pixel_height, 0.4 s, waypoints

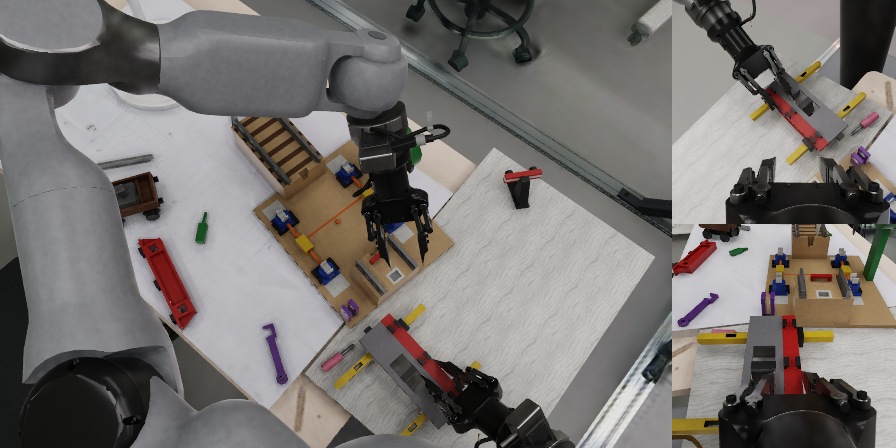R 147 963 142, -51 64 57, 75 0 67, 30. L 103 848 282, 22 81 -54, -97 22 -6, 45. Camera 1016, 0 93 37, 100 0 0

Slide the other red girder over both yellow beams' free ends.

R430370053500500500490 L345253129483447496501
